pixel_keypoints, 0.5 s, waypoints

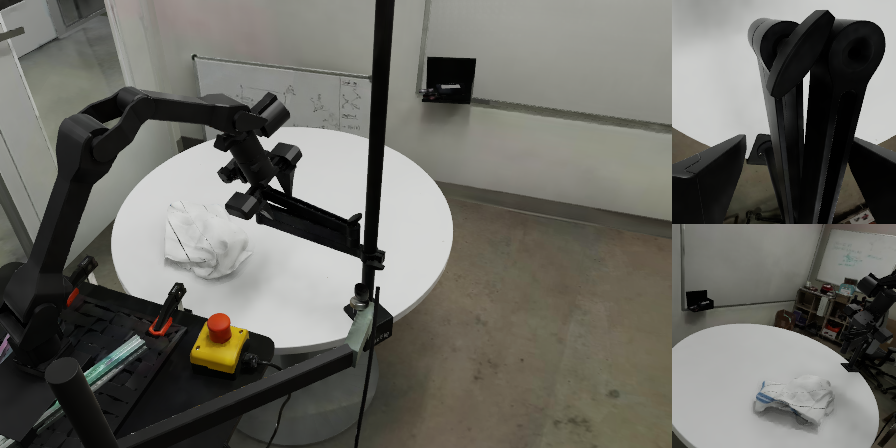R -118 -41 1128, 32 64 70, 53 -73 43, 58. Camera 937, 1 -76 -65

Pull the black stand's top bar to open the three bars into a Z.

R415419474431500476443471474
